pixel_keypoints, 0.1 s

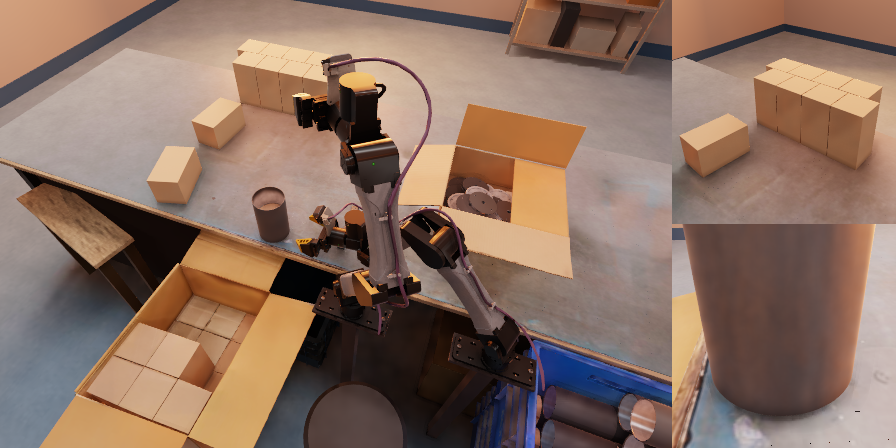R -91 18 1180, -92 -20 34, 37 -71 60, 92. L -19 -262 774, -33 -67 67, 94 -25 21, 93. Camera 975, 0 -64 -77

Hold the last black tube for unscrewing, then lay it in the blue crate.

R504519501460529497476487502 L511349500518299501463314499
